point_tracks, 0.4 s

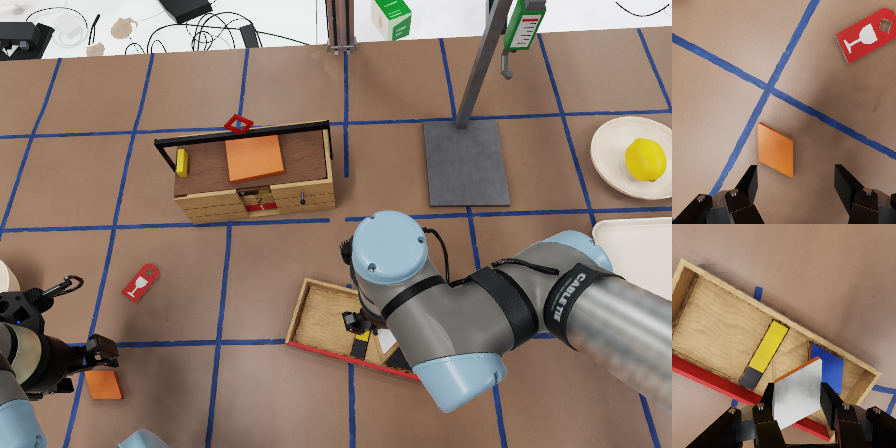R 87 163 708, 11 45 89, 96 -27 2, 46. L -396 243 705, 8 41 91, 87 -48 14, 72. Camera 798, -5 -42 -91
0: (388.7, 302.5, 0.602)
1: (369.8, 329.3, 0.708)
2: (408.2, 318.2, 0.709)
10: (42.0, 364.4, 0.596)
11: (119.5, 358.3, 0.711)
12: (66.1, 388.0, 0.698)

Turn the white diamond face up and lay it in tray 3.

0: (385.2, 304.6, 0.606)
1: (381.9, 327.8, 0.711)
2: (396.5, 323.3, 0.711)
10: (45.9, 370.6, 0.609)
11: (120.4, 363.9, 0.726)
12: (67.0, 392.7, 0.711)
